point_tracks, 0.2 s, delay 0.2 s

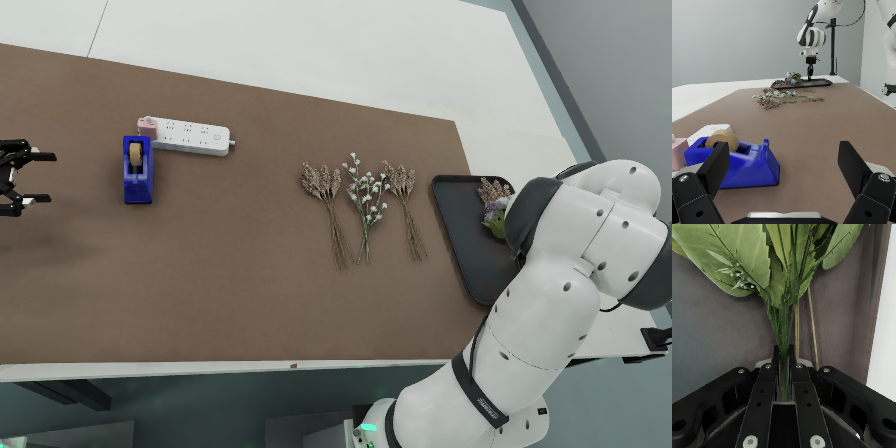R 529 89 1126, -35 39 85, 93 1 38, 10. L -533 -88 756, 95 -3 32, 16 90 -39, 88. Camera 851, 27 -50 -82
0: (558.9, 240.6, 1.024)
1: (519.8, 255.8, 1.121)
2: (527.8, 255.5, 1.132)
10: (-24.9, 176.9, 0.717)
11: (50.4, 202.6, 0.734)
12: (56.8, 153.4, 0.777)

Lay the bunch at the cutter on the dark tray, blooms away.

0: (562.2, 241.4, 1.022)
1: (524.0, 255.9, 1.122)
2: (529.5, 255.7, 1.129)
10: (-25.0, 176.8, 0.716)
11: (50.4, 202.6, 0.734)
12: (56.8, 153.3, 0.777)
